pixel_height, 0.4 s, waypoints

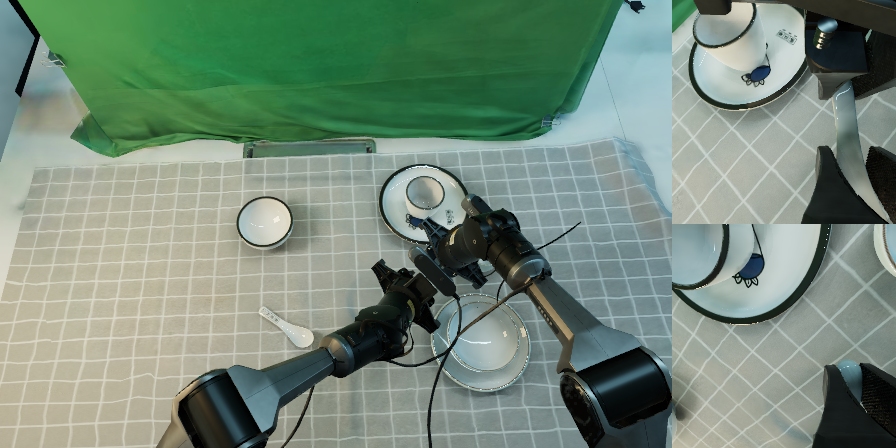R 166 878 354, -18 96 19, 66 26 -71, 16. L 122 880 311, 33 74 59, 66 26 -71, 26. Camera 971, -2 90 44, 100 2 0

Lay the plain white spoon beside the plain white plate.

R443261095500497499484 L412287112500500501519
